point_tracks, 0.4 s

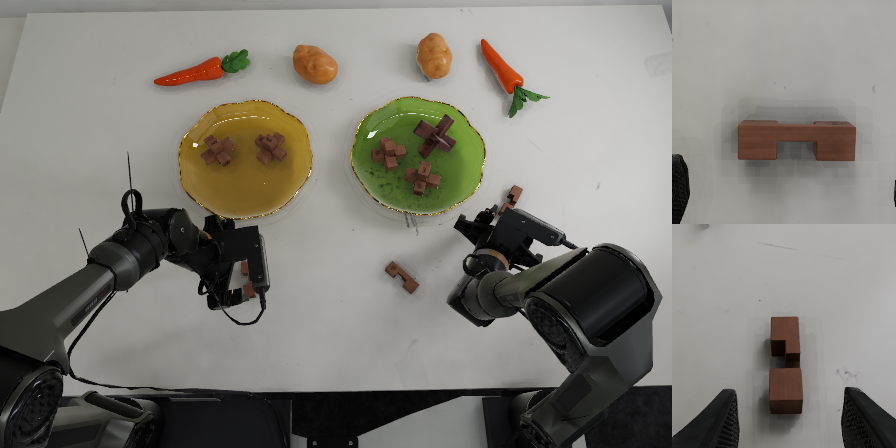R 293 -9 860, 44 -52 73, 86 47 -19, 43. L -160 77 820, 26 31 92, 17 92 -35, 86. Camera 850, 0 -37 -93
0: (491.3, 258.4, 0.772)
1: (489.4, 210.4, 0.866)
2: (523.5, 227.7, 0.854)
10: (201.4, 252.6, 0.710)
11: (241.5, 302.7, 0.801)
12: (235.1, 241.0, 0.839)

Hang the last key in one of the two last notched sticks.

0: (491.2, 258.4, 0.773)
1: (489.4, 210.5, 0.867)
2: (523.2, 227.6, 0.855)
10: (205.3, 257.1, 0.724)
11: (243.8, 303.8, 0.816)
12: (238.4, 247.8, 0.852)
